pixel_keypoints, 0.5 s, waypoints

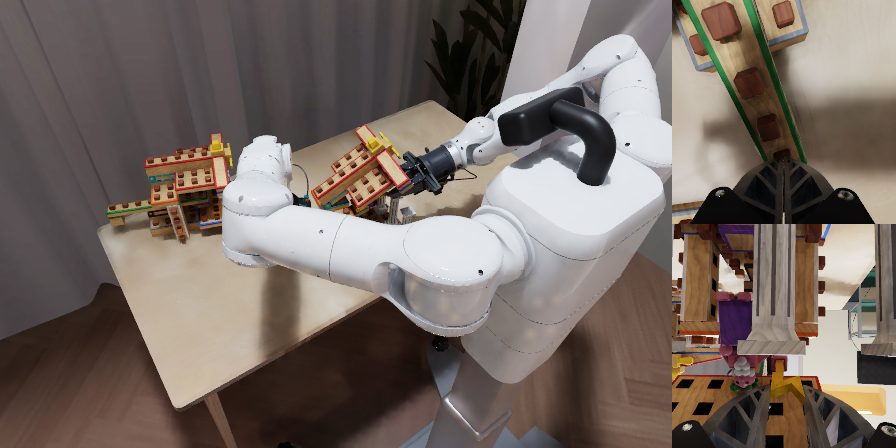R 116 -78 1156, -89 45 -6, 38 67 -64, 21. L -140 47 1194, 1 70 72, 8 71 -70, 0. Camera 957, 0 -70 -71

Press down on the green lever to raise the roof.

R589421499542451494546459506 L439481503444540502444530502
